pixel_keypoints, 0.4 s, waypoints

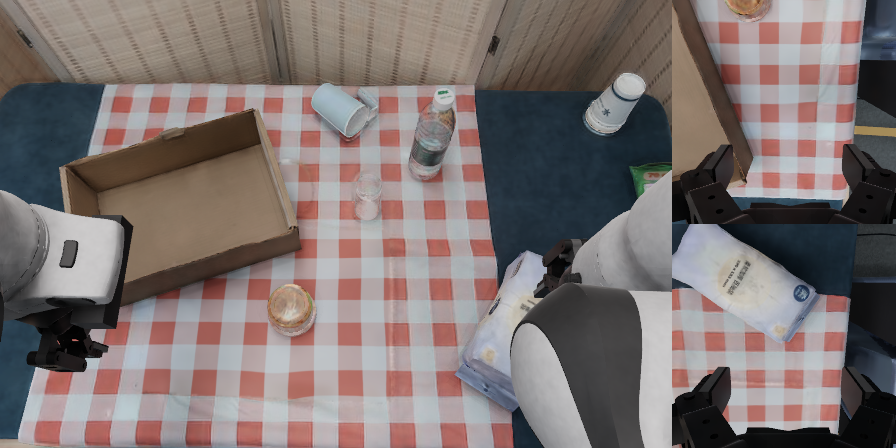R 238 115 543, 1 42 91, 0 91 -42, 72. L -255 94 537, 1 39 92, 0 92 -39, 73. Camera 852, -1 -41 -91

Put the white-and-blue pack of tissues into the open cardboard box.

R774554622711574584734649608 L343632567383706568375622543
